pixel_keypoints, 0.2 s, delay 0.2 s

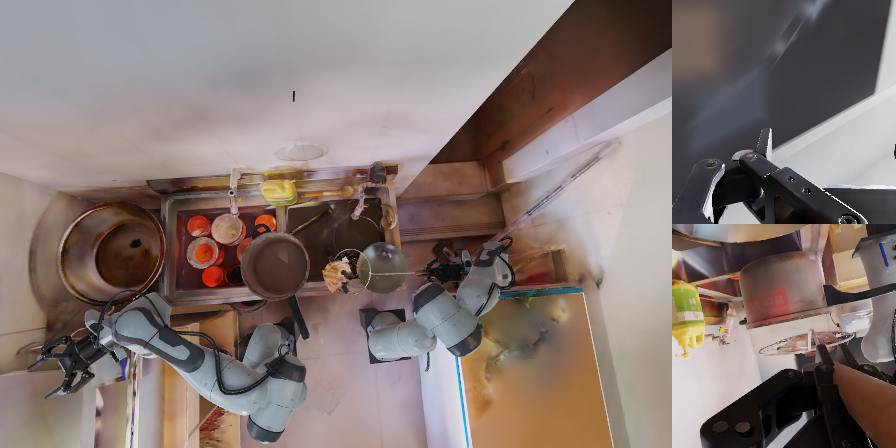R 359 211 1332, -97 7 25, -3 93 -37, 11. L -777 417 814, -74 54 -41, 65 74 -18, 87. Camera 1568, 3 -17 -99

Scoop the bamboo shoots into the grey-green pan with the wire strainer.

R626571510596569506597575510 L252690500215766499193711501
